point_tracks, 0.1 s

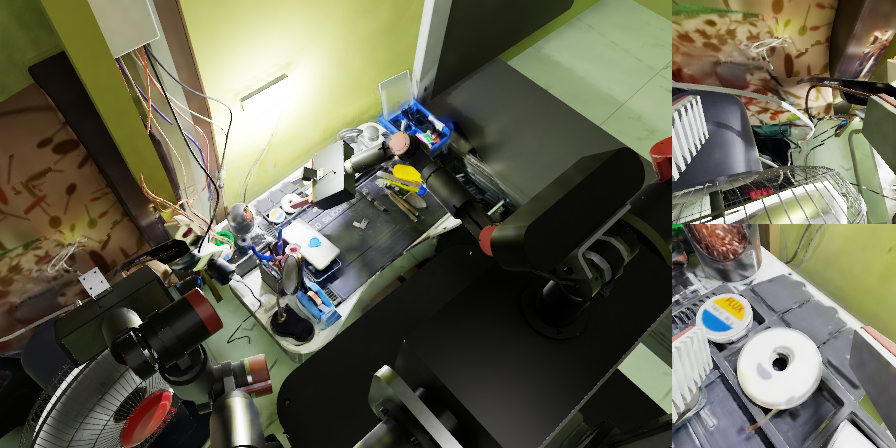R -95 -74 1238, -79 32 52, 0 -85 52, 63. L -352 104 787, -50 -11 86, 76 -53 37, 70. Camera 1073, 0 -53 -85
0: (335.9, 174.3, 1.175)
1: (295.6, 207.4, 1.216)
2: (296.8, 178.9, 1.259)
10: (115.1, 313.2, 0.684)
11: (131.4, 275.7, 0.804)
12: (76.6, 310.1, 0.771)

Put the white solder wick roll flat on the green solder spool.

0: (336.1, 174.7, 1.177)
1: (295.8, 207.6, 1.218)
2: (297.2, 179.1, 1.261)
10: (114.9, 313.1, 0.684)
11: (131.2, 275.6, 0.804)
12: (76.3, 310.0, 0.770)
